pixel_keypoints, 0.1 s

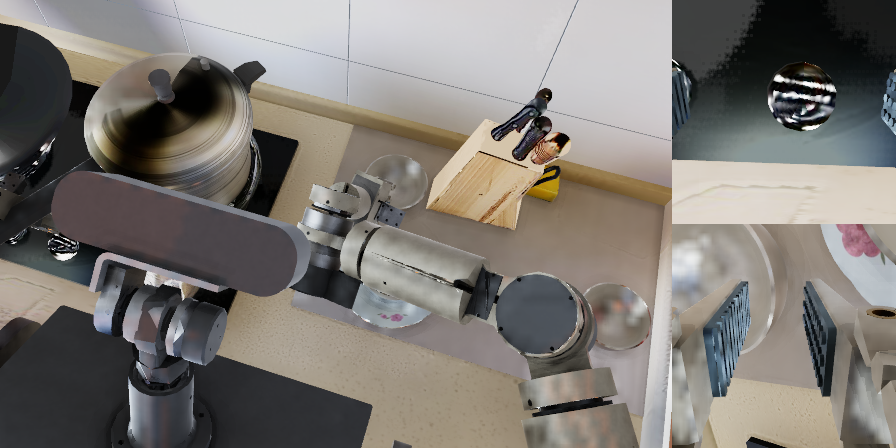R 70 -26 1024, 23 1 97, -41 91 9, 23. L -472 -2 1029, 10 20 97, 96 23 -14, 76. Camera 999, 0 -45 -89

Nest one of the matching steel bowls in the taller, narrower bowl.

R530469509550451508538492508
